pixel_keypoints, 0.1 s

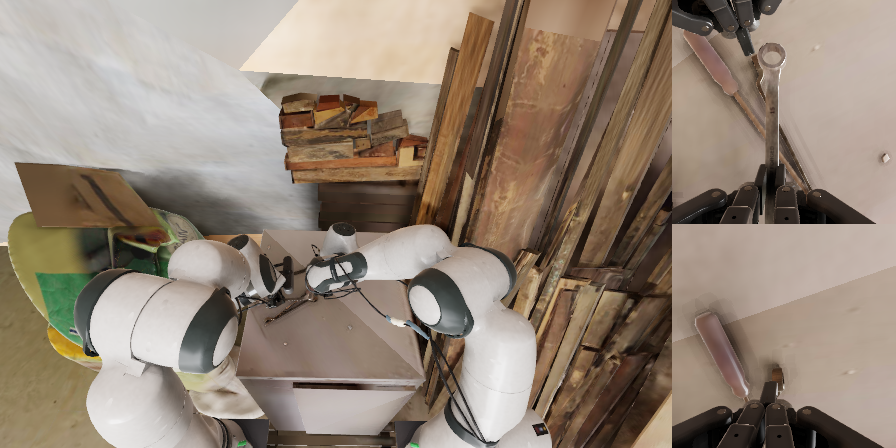R -68 251 1151, -26 68 69, 42 72 -55, 1. L -194 268 1107, 21 62 76, 9 76 -65, 11. Camera 1107, 3 -63 -78

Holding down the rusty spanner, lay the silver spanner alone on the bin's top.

R494571461482590473490611452 L440601475452627482452619475
